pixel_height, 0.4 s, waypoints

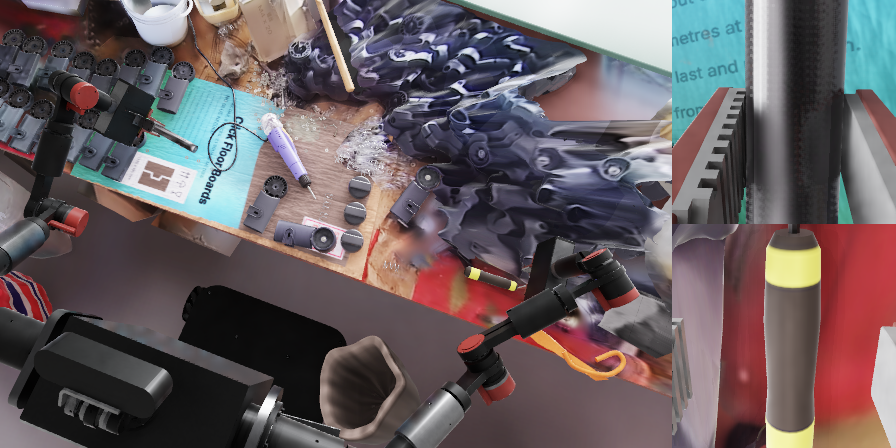R 453 1203 182, -9 100 2, -32 -1 -95, 43. L -477 1229 589, 36 93 8, -47 26 -84, 22. Camera 1304, 0 97 26, 100 0 0

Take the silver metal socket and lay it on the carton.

R519280078500499499501 L159130063493500505478
